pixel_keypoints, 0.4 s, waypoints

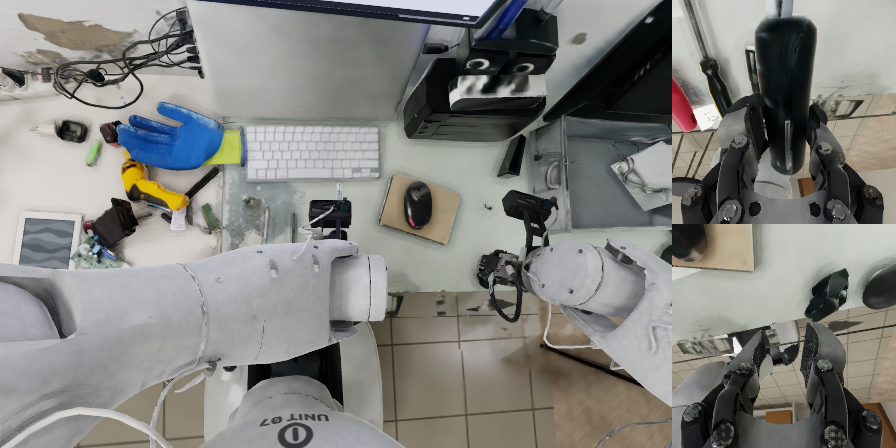R 287 76 673, -10 2 99, 96 25 9, 35. L 4 87 669, -1 5 100, 100 0 1, 35. Camera 757, 12 -10 -99

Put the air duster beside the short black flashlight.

R694571500639555500668567500 L525579563523570552513571551
